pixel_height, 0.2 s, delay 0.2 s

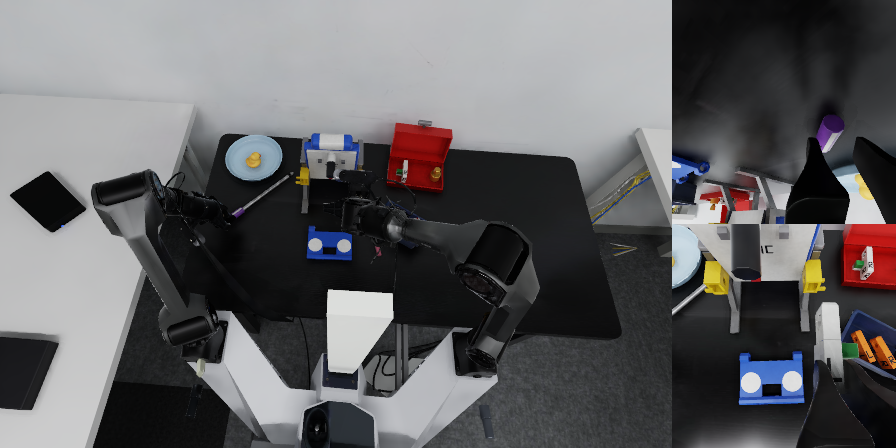R 58 783 458, 4 81 59, 100 0 -7, 13. L -301 944 523, 37 86 35, -69 0 72, 33. Camera 988, 2 89 46, 100 -2 0

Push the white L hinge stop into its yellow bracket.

R327212188499500500493 L227215044500500500501
